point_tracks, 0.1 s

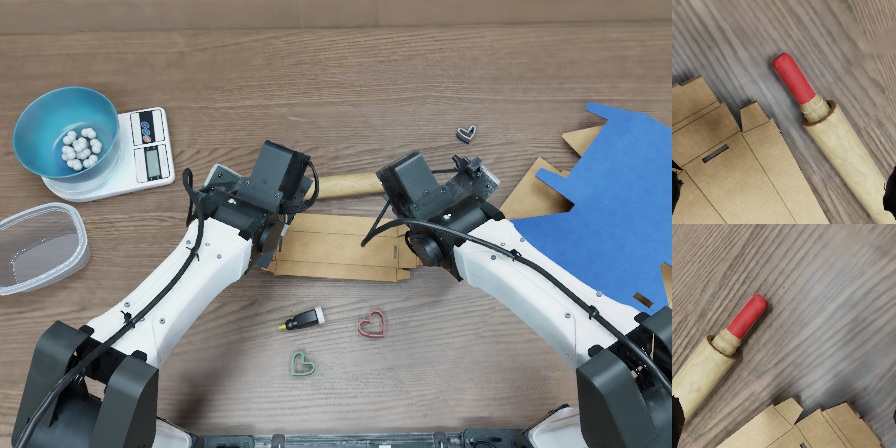R 147 -26 851, 15 -22 96, 72 69 4, 91. L -96 -21 860, -2 -12 99, 47 -88 -10, 91. Camera 900, -1 -36 -93
0: (435.2, 224.5, 0.735)
1: (407.6, 180.8, 0.848)
2: (460.5, 232.3, 0.853)
10: (263.9, 218.8, 0.740)
11: (289.6, 178.0, 0.854)
12: (255.9, 242.2, 0.865)

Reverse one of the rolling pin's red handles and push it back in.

0: (429.5, 193.5, 0.746)
1: (407.7, 159.3, 0.864)
2: (447.3, 220.6, 0.864)
10: (268.3, 195.5, 0.753)
11: (293.2, 165.3, 0.872)
12: (272.5, 234.2, 0.874)
